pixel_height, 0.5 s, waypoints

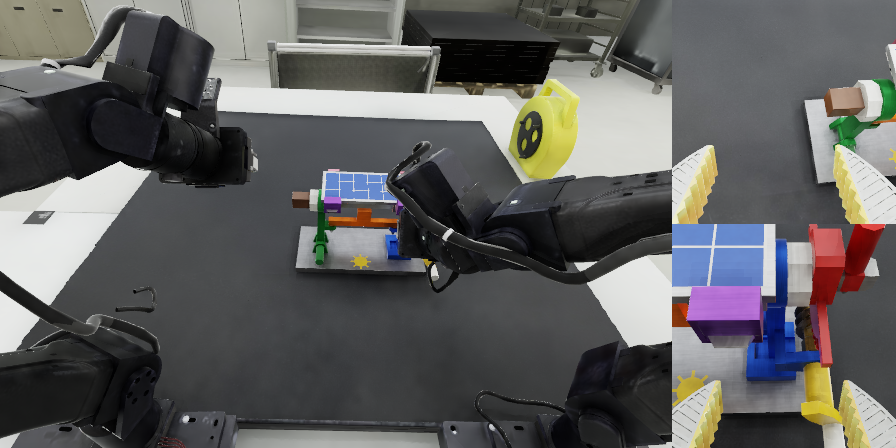R 149 365 422, 2 58 81, 100 -1 -2, 47. L -135 271 433, 15 63 76, 99 -10 -12, 49. Camera 522, 2 65 76, 100 -4 0

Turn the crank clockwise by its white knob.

R435265097494499501490 L233165251500500500501
